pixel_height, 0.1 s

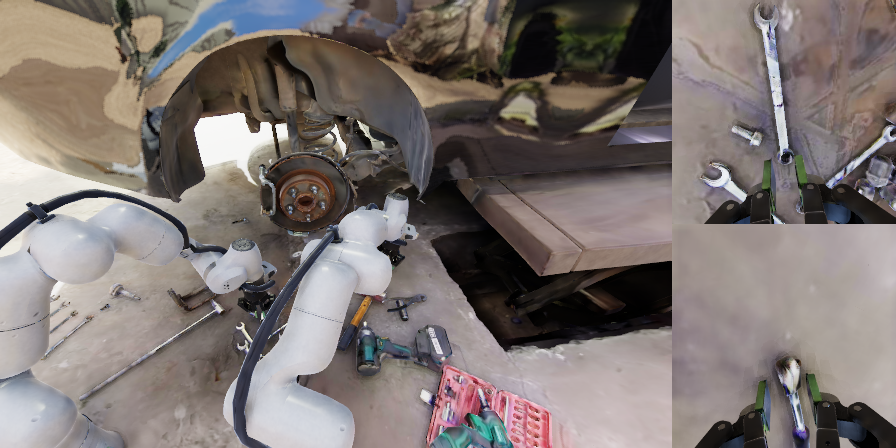R 222 943 938, 0 100 0, 64 0 -77, 38. L -282 970 711, 0 100 0, 99 0 13, 22. Camera 980, 0 61 79, 100 0 0

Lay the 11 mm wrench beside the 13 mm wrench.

R388265037500500500499 L261307011500500500500
